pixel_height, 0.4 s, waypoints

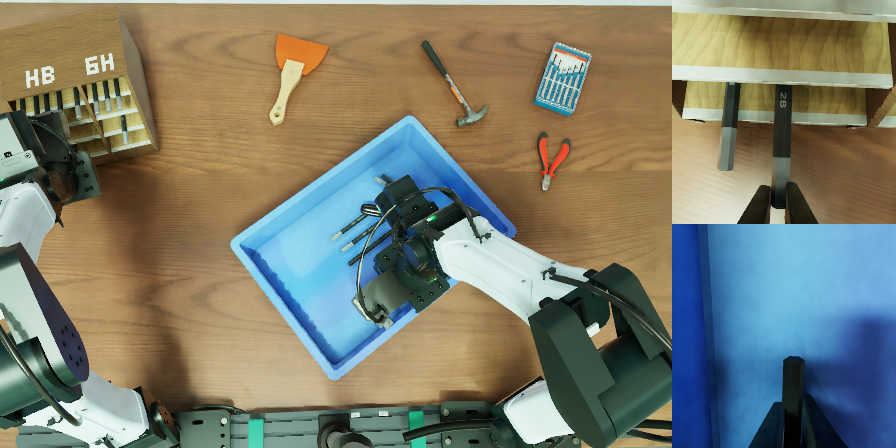R 124 869 183, -11 99 -9, -62 0 78, 7. L -376 820 350, -14 86 50, 96 -1 28, 7. Camera 885, 3 95 32, 100 -3 0

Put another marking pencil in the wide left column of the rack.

R394286018500501500493 L078170056497498500493
